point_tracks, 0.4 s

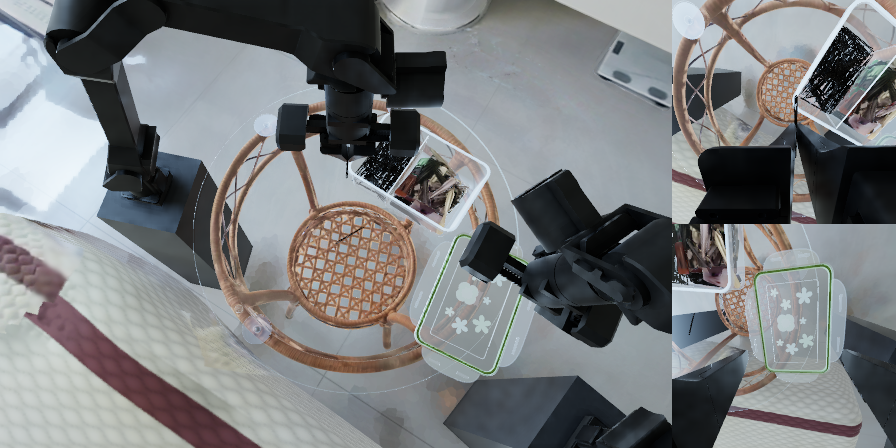R 228 86 597, -11 22 97, 85 52 -2, 86. L 17 -100 672, 1 33 94, 100 5 -3, 0. Camera 721, 0 -33 -94
0: (566.1, 280.3, 0.480)
1: (475.9, 268.3, 0.598)
2: (545.7, 310.9, 0.596)
10: (348.9, 109.5, 0.559)
11: (354.3, 156.2, 0.672)
12: (340.5, 155.5, 0.673)

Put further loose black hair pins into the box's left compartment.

0: (566.1, 280.4, 0.480)
1: (475.9, 268.2, 0.598)
2: (545.7, 310.9, 0.596)
10: (354.5, 105.0, 0.556)
11: (359.0, 152.3, 0.669)
12: (345.4, 151.6, 0.670)
